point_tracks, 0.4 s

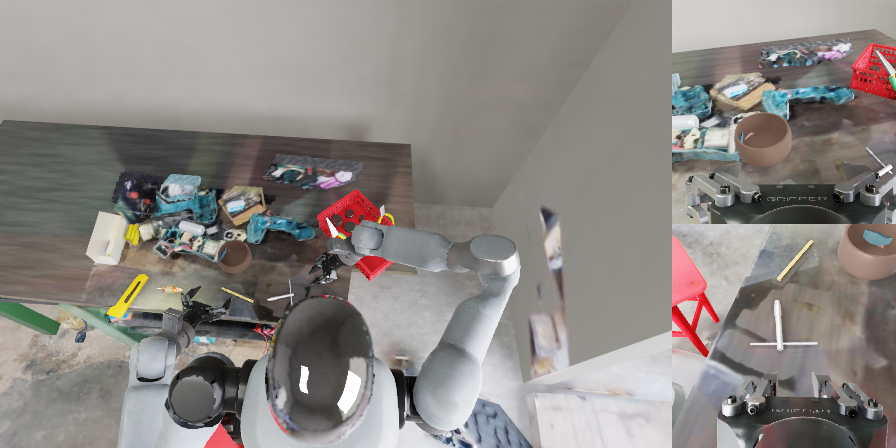R -83 182 1304, -60 48 64, -15 -86 50, 35. L -361 203 1178, 22 -39 89, 95 28 -11, 102. Camera 1297, 3 -51 -86
0: (332.8, 263.7, 1.227)
1: (312.2, 286.1, 1.291)
2: (310.3, 271.0, 1.318)
10: (194.9, 315.2, 1.071)
11: (235.2, 297.4, 1.171)
12: (198.2, 285.1, 1.185)

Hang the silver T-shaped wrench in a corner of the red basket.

0: (327.2, 267.2, 1.230)
1: (307.8, 290.3, 1.292)
2: (305.2, 275.5, 1.318)
